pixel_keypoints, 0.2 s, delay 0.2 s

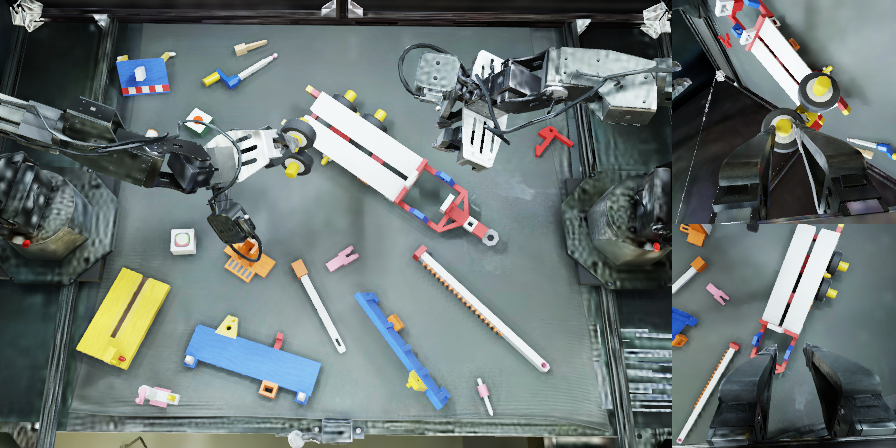R 145 -125 879, -45 17 88, 21 -93 29, 24. L -69 -110 895, 67 -14 73, -72 13 69, 17. Camera 993, 0 -35 -93

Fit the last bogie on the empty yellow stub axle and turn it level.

R616303528565357532574321528 L374429505437419499446419512
